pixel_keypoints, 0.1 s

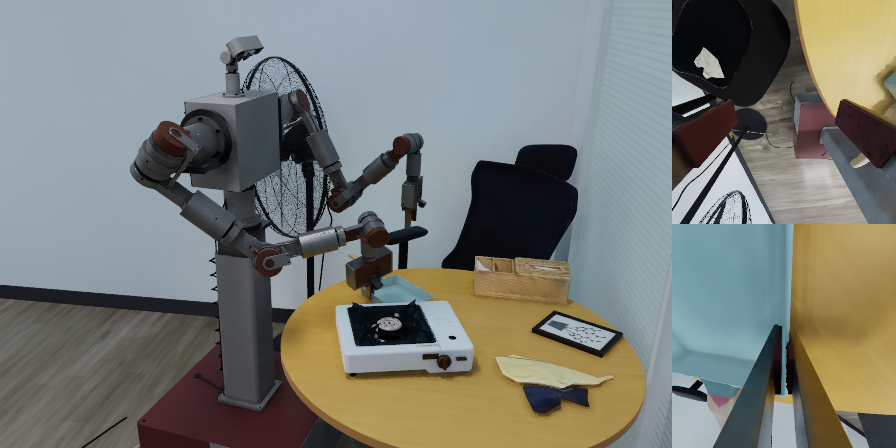R 112 232 1994, 5 81 59, -83 36 -43, 2. L 276 -10 2264, -1 95 32, -33 30 -89, 84. Camera 925, 0 -94 -34

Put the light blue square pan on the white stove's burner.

R533564500536605499532607501 L576449500571502500577490500
